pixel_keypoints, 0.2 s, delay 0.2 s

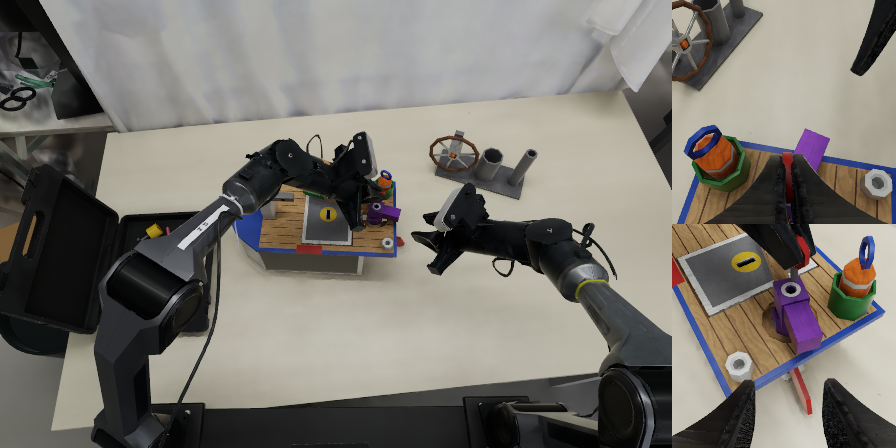R 161 7 753, -62 -10 78, 57 -74 36, 35. L 75 -53 769, 73 18 66, 17 89 -42, 4. Camera 866, -1 -44 -90

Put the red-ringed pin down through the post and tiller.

R648518500580525499597487501 L492437507541468508538455505
